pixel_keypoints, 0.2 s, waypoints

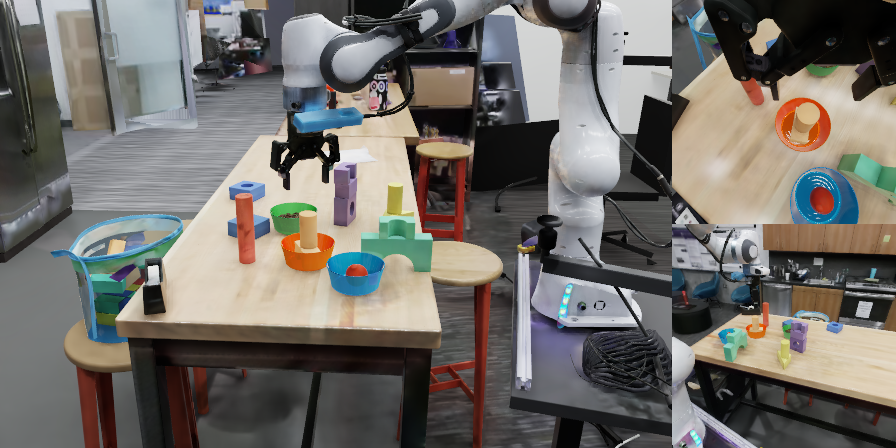R -64 -78 1282, 0 93 36, 86 -19 47, 89. Camera 569, 0 -93 -36

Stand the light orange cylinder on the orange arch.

R469362500447452500492440500
